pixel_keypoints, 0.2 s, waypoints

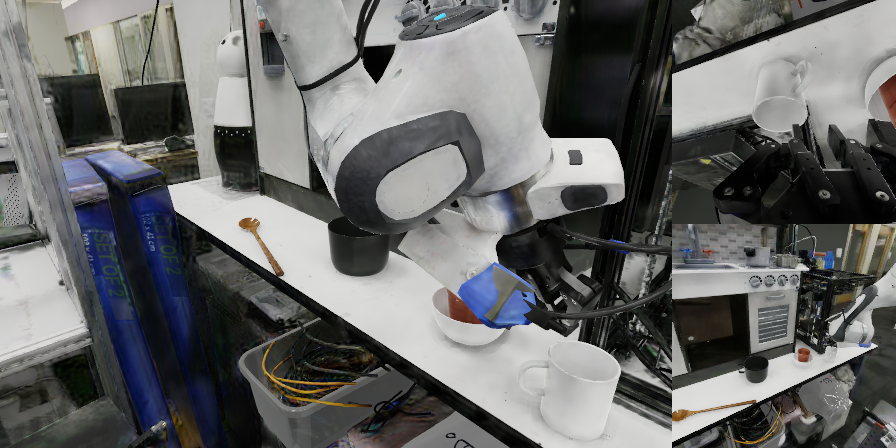R 243 101 477, 49 72 50, -36 -35 86, 34. Camera 395, -3 -93 -36

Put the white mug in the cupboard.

R708542434756684438717643437
